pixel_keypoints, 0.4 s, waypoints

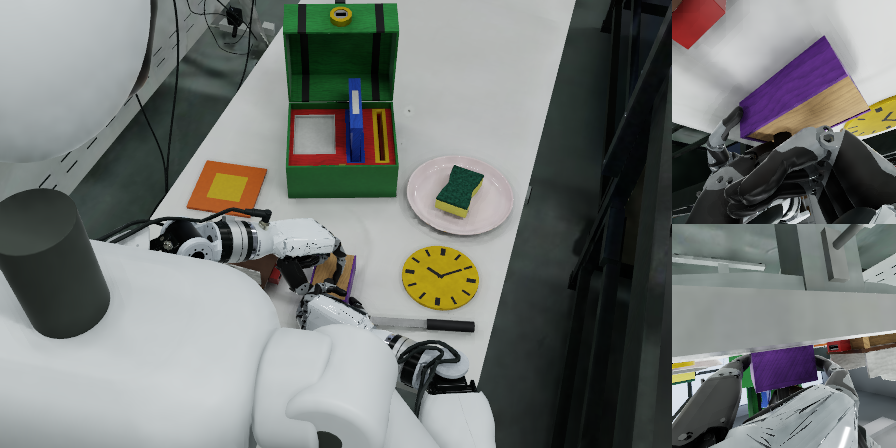R -13 120 1094, -12 -43 89, -99 -3 -15, 65, tips 10 88 190, 10 178 202, -6 116 148, -24 121 145, -43 126 152. L -10 95 1074, 51 79 35, 76 -60 25, 15, tips 37 109 187, 39 158 195, 43 120 148, 60 122 142, 74 130 132. Camera 938, 0 -63 -77

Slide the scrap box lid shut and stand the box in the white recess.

R501683500505615497477615503t500500500i500500500 L452503498498590496488602499t500500500i500500500
